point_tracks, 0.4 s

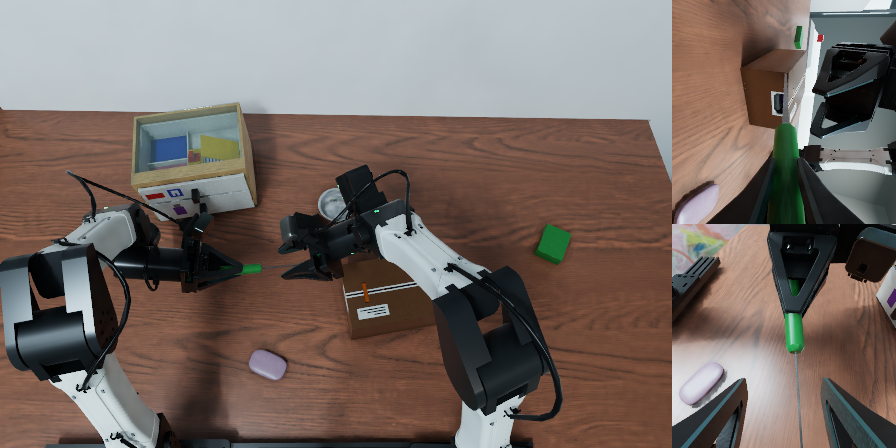R -86 68 784, -88 36 31, -18 -86 48, 49. L -179 81 793, 96 10 24, 26 -48 -84, 15. Camera 879, -1 -46 -89
0: (347.7, 238.4, 0.746)
1: (289.7, 280.5, 0.768)
2: (284.6, 245.3, 0.801)
10: (163.6, 264.2, 0.764)
11: (236.0, 265.5, 0.779)
12: (234.5, 273.2, 0.808)

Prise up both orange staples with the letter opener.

0: (375.1, 255.0, 0.721)
1: (321.4, 300.6, 0.759)
2: (314.0, 263.0, 0.791)
10: (163.7, 263.0, 0.764)
11: (235.7, 266.0, 0.785)
12: (234.9, 270.3, 0.802)
